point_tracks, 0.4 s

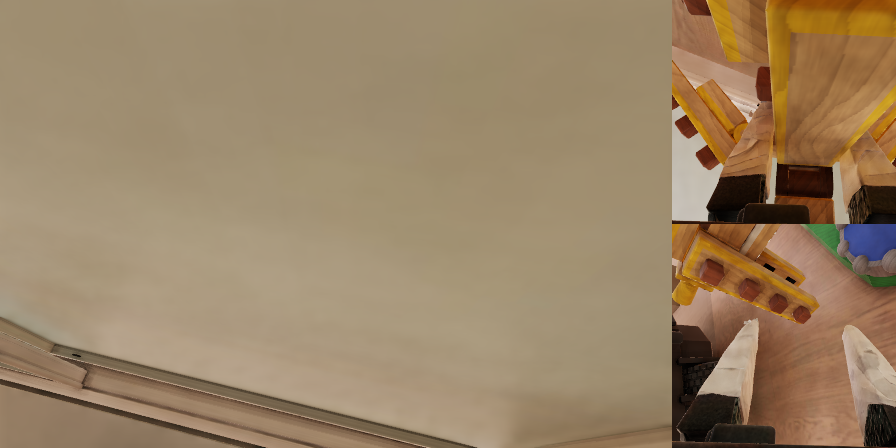R -86 13 862, 87 14 48, -35 84 40, 49. L 34 36 820, -14 69 71, 98 1 18, 31. Camera 952, 0 -46 -89
0: (220.3, 221.6, 0.805)
1: (293.6, 214.4, 0.848)
2: (281.2, 247.4, 0.876)
10: (370.0, 192.6, 0.735)
11: (371.4, 245.6, 0.825)
12: (341.5, 245.5, 0.815)

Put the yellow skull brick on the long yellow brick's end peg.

0: (221.2, 232.8, 0.791)
1: (294.5, 235.1, 0.842)
2: (273.4, 255.2, 0.884)
10: (379.7, 199.3, 0.728)
11: (369.4, 249.0, 0.819)
12: (358.5, 251.2, 0.812)
